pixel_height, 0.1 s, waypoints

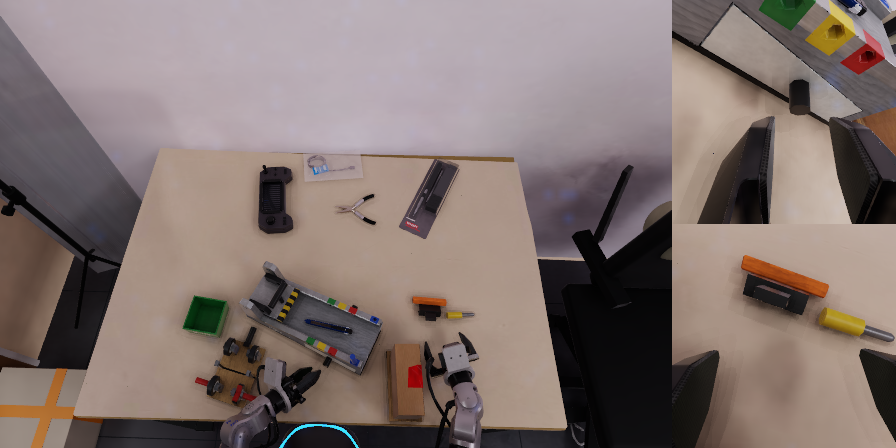R 260 1058 255, -13 41 90, 96 -17 22, 82. L -61 1055 182, 70 36 61, 64 -70 -31, 31. Camera 1099, 0 88 48, 100 1 0

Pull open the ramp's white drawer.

L324365029500500500499
